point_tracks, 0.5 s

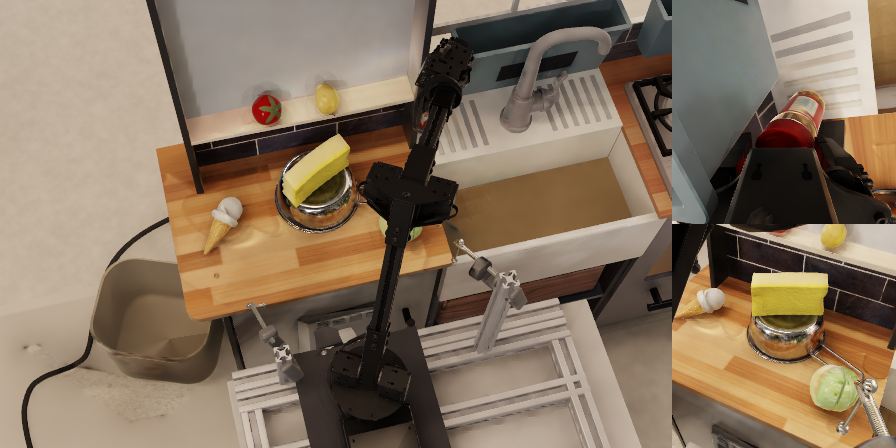R 140 -198 1489, -11 13 99, -4 99 -13, 48. Camera 1360, 0 -43 -90
0: (449.4, 65.7, 1.370)
1: (432.3, 66.3, 1.493)
2: (431.0, 111.3, 1.484)

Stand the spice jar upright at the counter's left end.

0: (450.6, 68.5, 1.374)
1: (434.0, 70.1, 1.498)
2: (432.2, 115.6, 1.487)
